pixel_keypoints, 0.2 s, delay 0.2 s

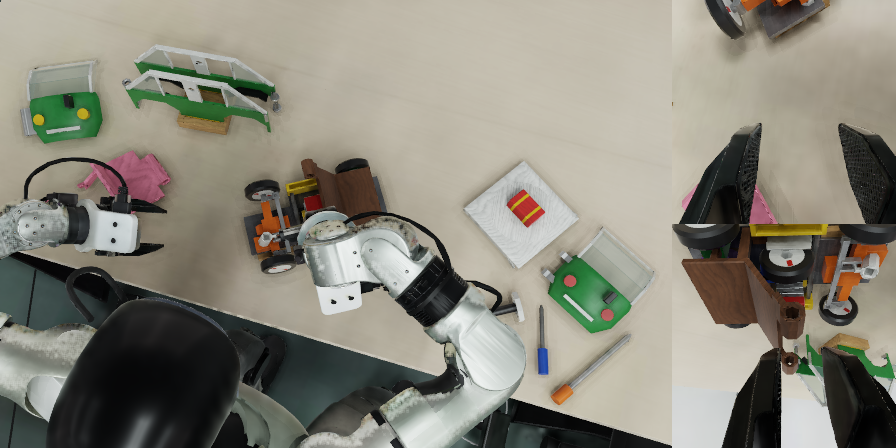R -18 -3 811, -11 -19 98, -97 22 -6, 23. L -246 8 902, 72 5 69, -11 99 5, 44. Camera 928, 0 -30 -95

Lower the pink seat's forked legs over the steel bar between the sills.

R495528500500491500471501500 L226475475294525503310448495
